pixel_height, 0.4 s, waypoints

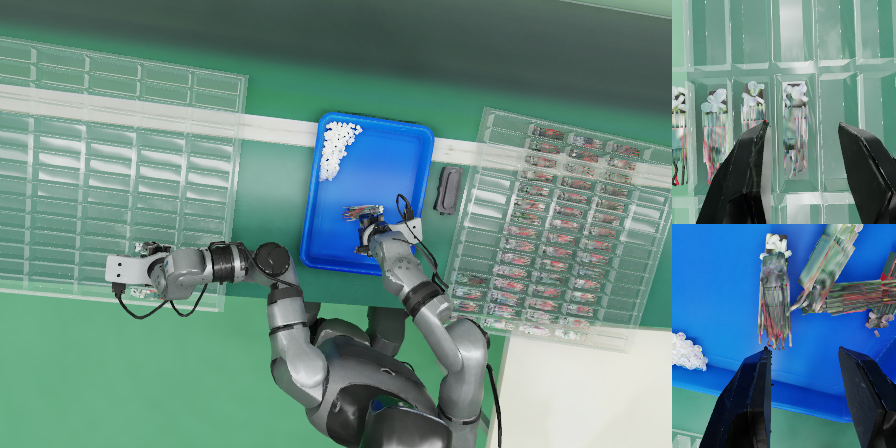R 163 914 -168, -9 99 5, 14 7 -99, 37. L -279 926 -218, -52 85 8, 17 1 99, 37. Camera 991, 11 98 -17, 99 -11 0

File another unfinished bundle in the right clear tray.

R371222079503497492501 L146255065500500500501
